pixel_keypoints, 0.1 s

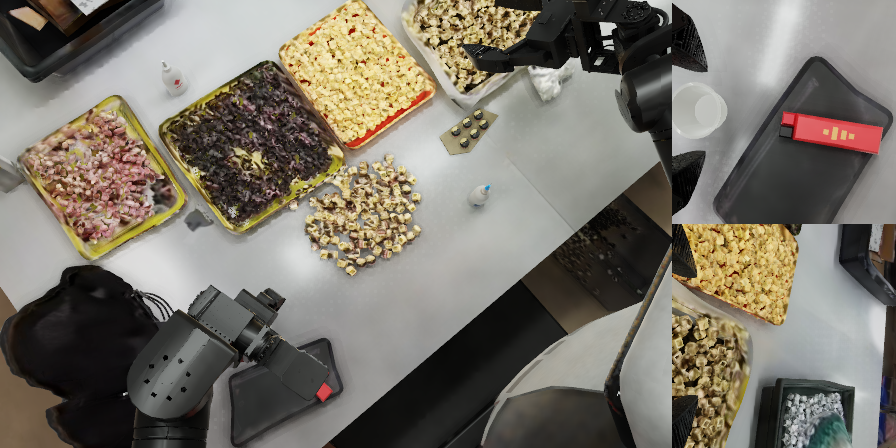R 220 -315 921, -67 -33 67, 58 -79 19, 92. L -122 164 912, 1 21 98, -58 80 -17, 66. Camera 961, 0 -21 -98

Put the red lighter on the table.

L416664464409703468446630470
